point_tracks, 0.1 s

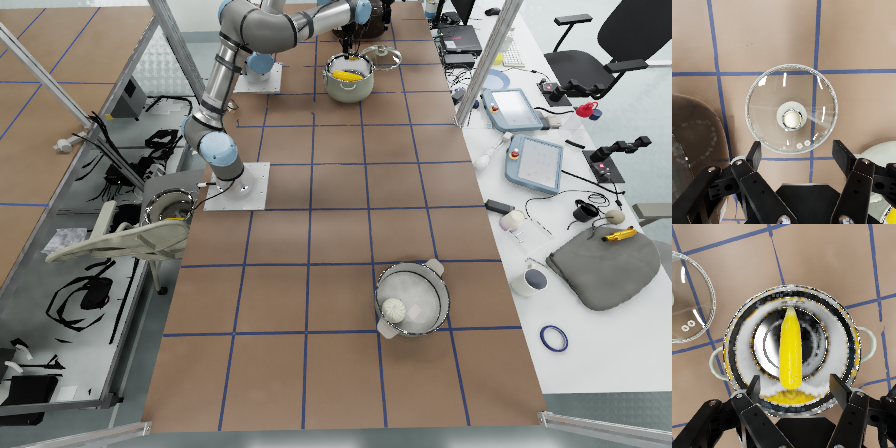R 59 -812 1371, 1 48 88, -21 86 -47, 87. L 257 -1050 1524, 1 49 87, 2 87 -49, 87. Camera 1005, -1 -48 -88
0: (349.0, 26.8, 1.266)
1: (350.4, 47.6, 1.396)
2: (346.1, 60.7, 1.346)
10: (387.8, -0.4, 1.419)
11: (385.5, 31.5, 1.497)
12: (383.4, 20.8, 1.550)

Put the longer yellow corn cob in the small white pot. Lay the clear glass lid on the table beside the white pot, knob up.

done
